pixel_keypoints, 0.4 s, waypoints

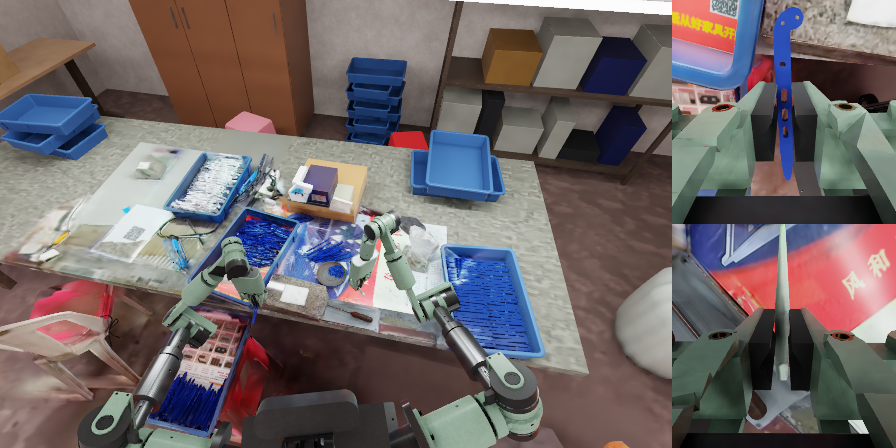R 82 230 1260, -8 63 77, 81 -41 42, 8. L -280 275 1191, 3 65 76, 99 6 -9, 9. Camera 1181, -3 -65 -76

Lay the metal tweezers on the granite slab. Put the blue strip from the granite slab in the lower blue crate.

R500575492495599497499598491 L388608484400631488396634482
